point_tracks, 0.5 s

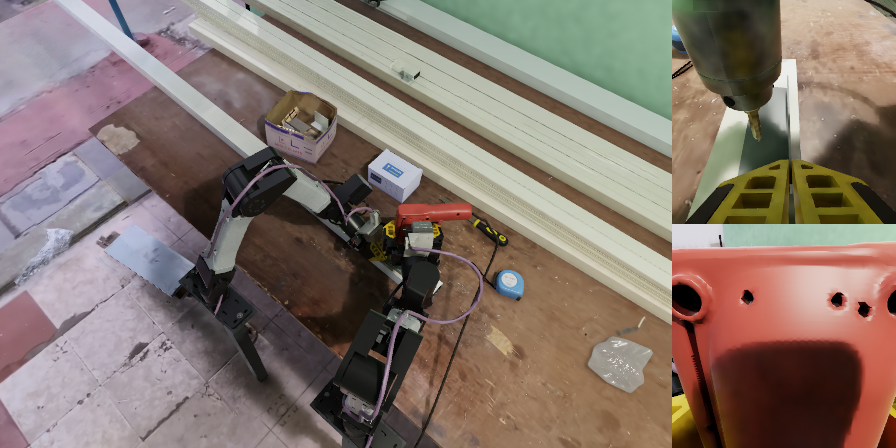R 168 4 1045, -1 -86 51, 100 -2 -1, 74. L 118 82 1181, 68 73 0, -67 62 -40, 2. Camera 1107, 0 -53 -85
0: (415.4, 274.2, 0.984)
1: (389.6, 226.0, 1.046)
2: (431.1, 225.3, 1.045)
10: (350.1, 221.8, 1.182)
11: (379.3, 258.9, 1.177)
12: (384.6, 253.4, 1.186)

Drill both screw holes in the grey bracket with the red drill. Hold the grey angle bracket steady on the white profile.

0: (416.0, 272.7, 0.974)
1: (399.5, 222.0, 1.027)
2: (423.3, 221.1, 1.024)
10: (350.1, 221.8, 1.182)
11: (379.5, 258.7, 1.178)
12: (384.4, 253.6, 1.186)
